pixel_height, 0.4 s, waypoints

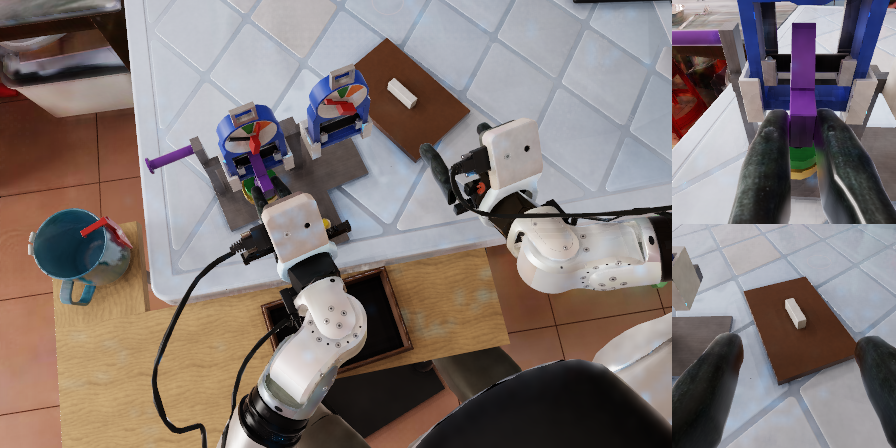R 135 546 233, -36 39 85, 92 2 38, 59. L -74 540 178, -42 22 88, 90 5 42, 12. Camera 680, 0 97 25, 100 0 0

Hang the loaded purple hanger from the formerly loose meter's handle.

R457143134500500500501 L268186144502500499488
